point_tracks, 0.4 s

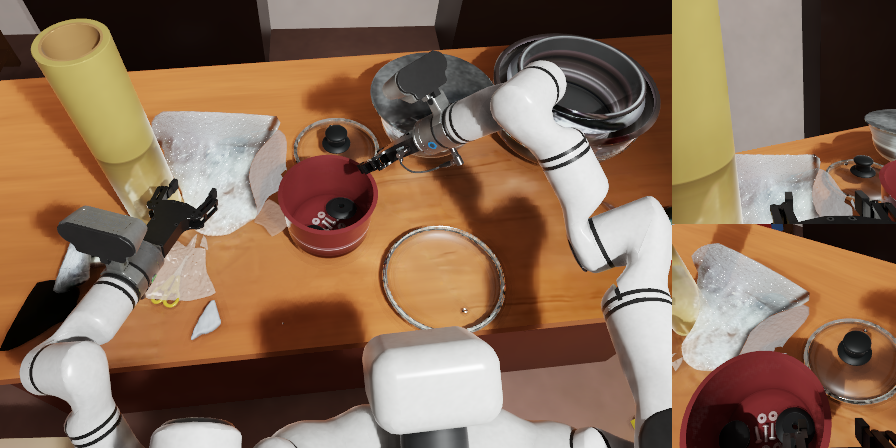R 67 -111 857, -49 14 86, 69 -54 48, 47. L -232 -51 795, 23 -65 73, 97 23 -10, 62. Camera 816, 0 -55 -83
0: (418.7, 140.2, 0.754)
1: (361.8, 169.3, 0.840)
2: (387.1, 150.7, 0.873)
10: (154.8, 242.2, 0.707)
11: (216.1, 197.9, 0.790)
12: (168.4, 186.3, 0.799)

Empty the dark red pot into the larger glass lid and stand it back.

0: (415.2, 139.1, 0.754)
1: (359.2, 169.1, 0.841)
2: (383.9, 150.4, 0.873)
